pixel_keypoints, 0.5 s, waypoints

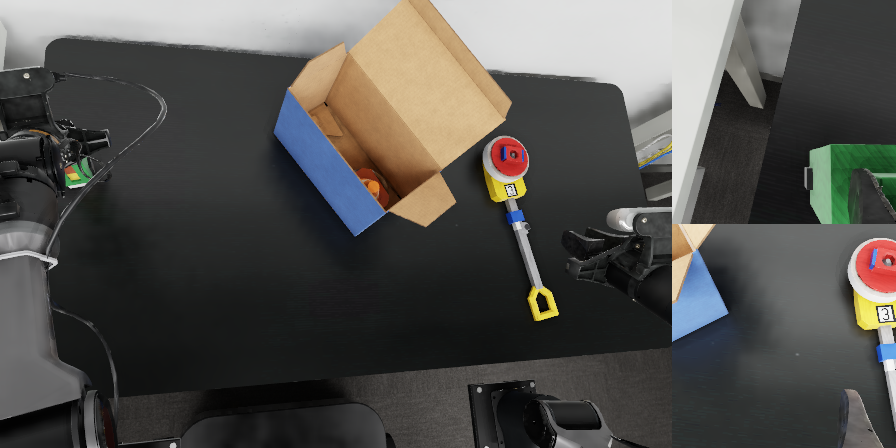R 338 20 692, -29 -41 87, 96 -8 28, 30. L -372 -112 656, -36 -29 89, 93 -21 31, 18. Camera 850, 25 -24 -94

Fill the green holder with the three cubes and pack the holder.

R814586500728524501756519499 L214418560236403550220406559
